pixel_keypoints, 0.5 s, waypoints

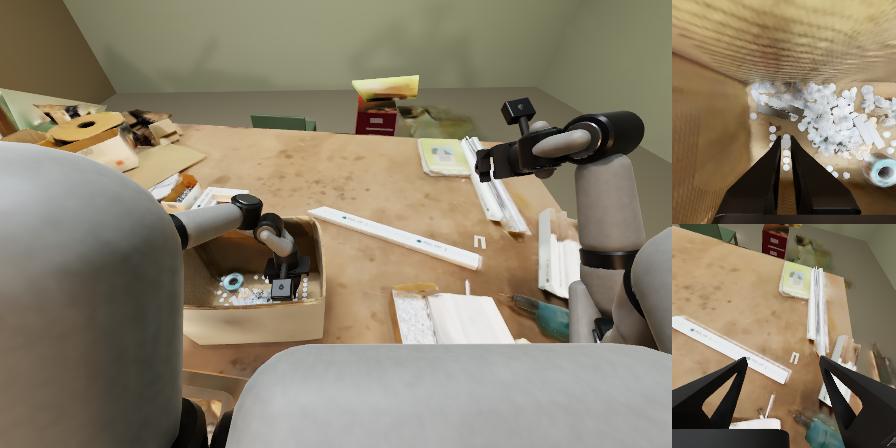R 366 -133 569, 12 -9 99, 98 -16 -14, 89. L -111 176 638, 3 89 45, -100 5 -3, 11. Base. Camera 659, 0 -70 -72

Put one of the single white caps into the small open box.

R696397500636419500688405500 L446475294448553315459553316 B500500500
